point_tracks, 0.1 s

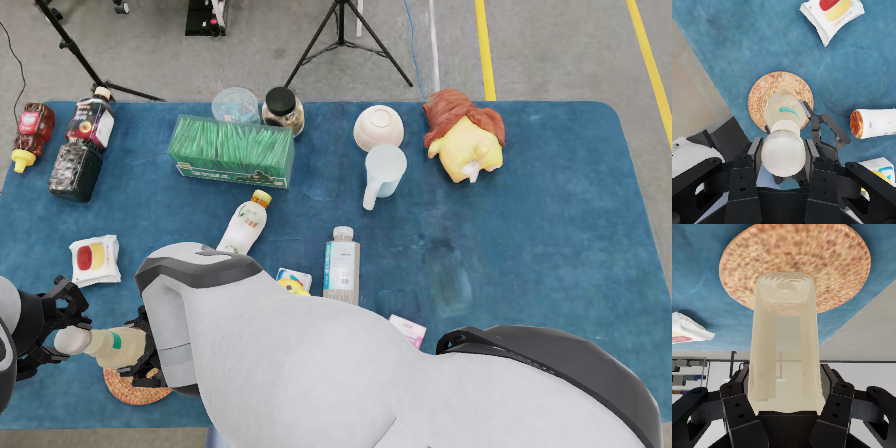R -344 207 709, -86 26 44, 9 92 -37, 59. L -352 150 560, -1 37 93, 50 -80 32, 36. Camera 846, 1 -37 -93
0: (179.4, 338.1, 0.656)
1: (131.0, 324.4, 0.723)
2: (126.8, 373.3, 0.694)
10: (1.6, 324.4, 0.448)
11: (82.5, 319.7, 0.569)
12: (52.2, 357.9, 0.550)

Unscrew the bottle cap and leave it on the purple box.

0: (179.4, 338.0, 0.656)
1: (130.2, 334.3, 0.717)
2: (127.7, 362.5, 0.700)
10: (1.5, 324.5, 0.448)
11: (73.0, 331.8, 0.563)
12: (62.1, 345.5, 0.556)
